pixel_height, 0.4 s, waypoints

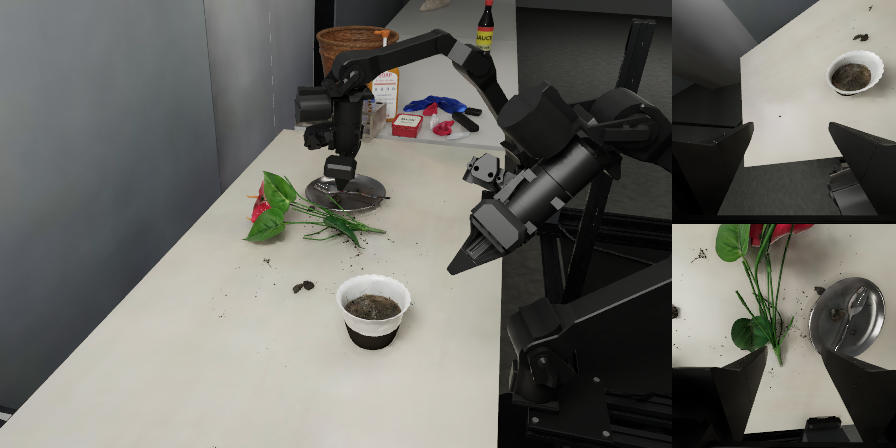R 14 533 1092, -6 99 16, 13 -15 98, 61. L 160 401 578, -66 75 -8, 40 44 80, 86. Camera 669, 0 51 86, 100 0 0

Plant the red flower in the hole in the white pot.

R338186128500497492501 L465263268
